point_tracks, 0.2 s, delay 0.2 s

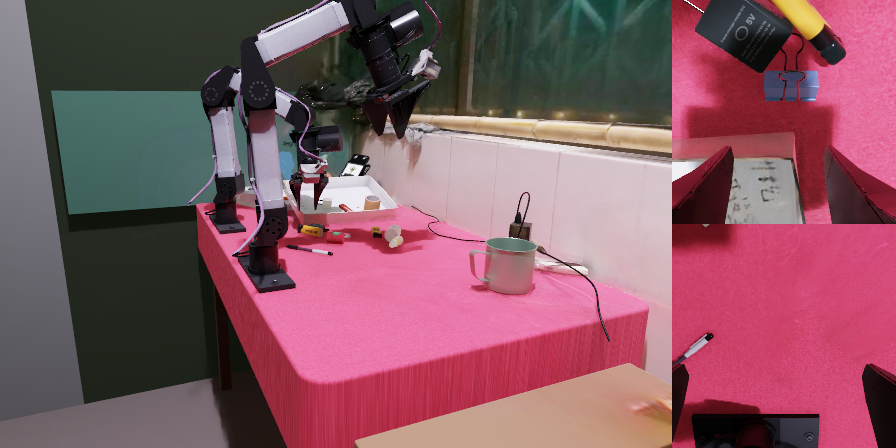R 117 -199 1016, 42 82 38, 37 23 -90, 87. L -81 -52 1369, 6 100 0, -97 5 -24, 44. Camera 357, 0 -97 -25
0: (368.8, 76.3, 0.970)
1: (379.8, 128.4, 1.064)
2: (403.9, 131.1, 0.968)
10: (305.2, 163.7, 1.369)
11: (296.5, 206.3, 1.361)
12: (318.6, 205.3, 1.376)

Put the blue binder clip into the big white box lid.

0: (368.7, 76.2, 0.970)
1: (379.8, 128.2, 1.064)
2: (403.9, 131.0, 0.968)
10: (302.2, 178.6, 1.375)
11: (292.4, 220.8, 1.364)
12: (314.4, 220.3, 1.379)
